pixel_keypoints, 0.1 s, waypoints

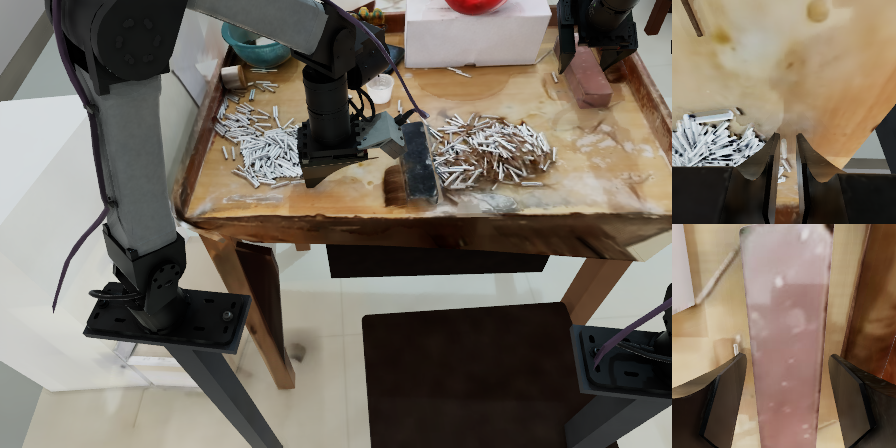R 450 -292 865, 9 18 98, 100 0 -9, 67. L -36 -75 757, 8 62 78, 5 78 -62, 13. Camera 559, -8 -61 -79

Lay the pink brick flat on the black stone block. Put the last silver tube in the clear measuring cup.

R776205499730264498758262501 L465343500474439504475426494
